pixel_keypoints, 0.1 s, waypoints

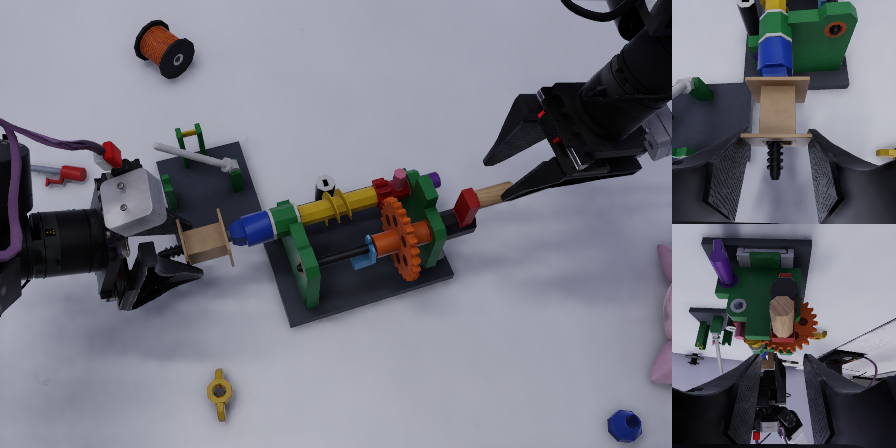R 166 -48 647, -38 49 79, 32 87 -38, 34. L -149 24 678, 87 -8 49, 30 87 -39, 46. Camera 706, 5 -47 -88

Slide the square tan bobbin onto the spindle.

R755303501659389503685464499 L235552506362544521358518495
